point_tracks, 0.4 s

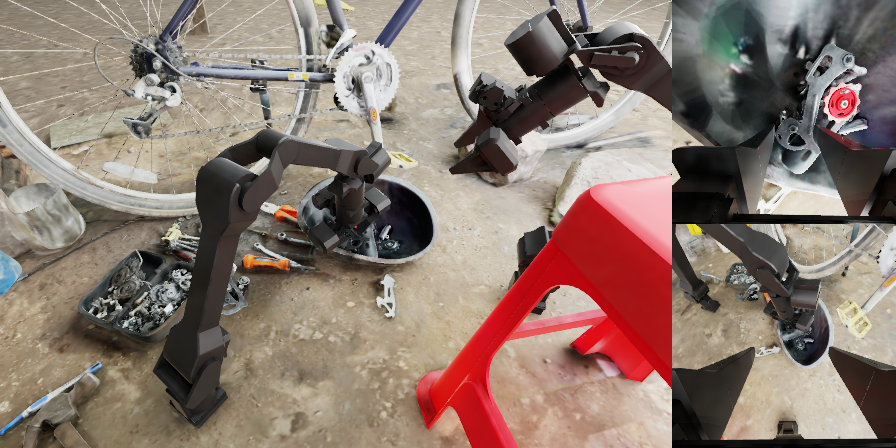R 206 -115 634, -64 42 64, 31 -61 73, 86. L 33 33 859, 4 60 80, 77 -53 36, 44. Camera 632, 0 -76 -65
0: (528.8, 111.1, 0.558)
1: (456.7, 171.3, 0.596)
2: (461.6, 140.7, 0.673)
10: (350.2, 204.4, 0.763)
11: (361.3, 230.8, 0.870)
12: (340.0, 246.2, 0.847)

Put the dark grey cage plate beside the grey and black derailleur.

0: (528.7, 111.1, 0.558)
1: (456.7, 171.4, 0.596)
2: (461.6, 140.7, 0.673)
10: (350.3, 194.4, 0.747)
11: (360.6, 223.1, 0.854)
12: (340.9, 237.3, 0.833)
